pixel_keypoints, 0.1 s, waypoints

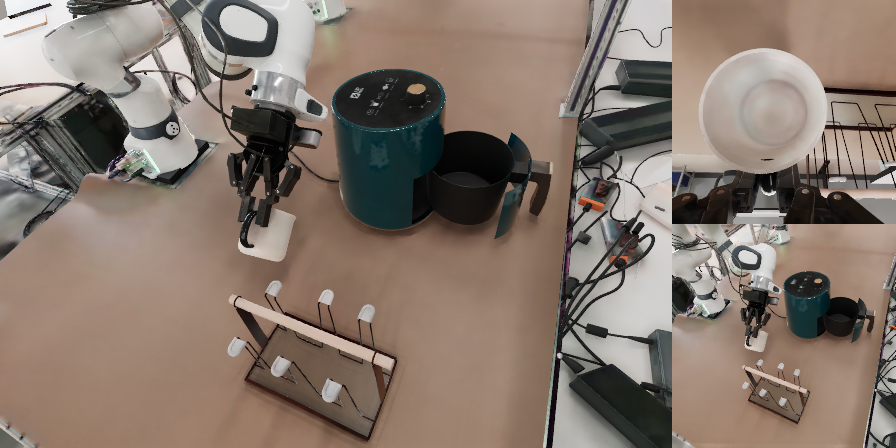R -143 -13 649, -20 98 8, 92 21 -32, 15. Camera 646, -12 -65 -75

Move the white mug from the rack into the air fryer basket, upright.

R444378444431483467442487474
